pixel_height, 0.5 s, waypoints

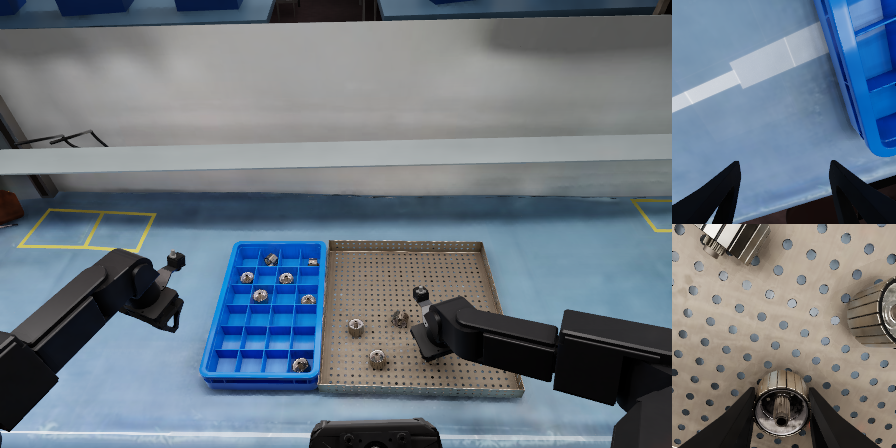R 178 816 476, -6 98 17, 95 0 32, 34. L -367 712 488, 2 100 5, 91 0 -41, 58. Camera 843, -2 68 73, 100 3 0

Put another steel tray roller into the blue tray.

R434343061499500500466 L162322131500500500501
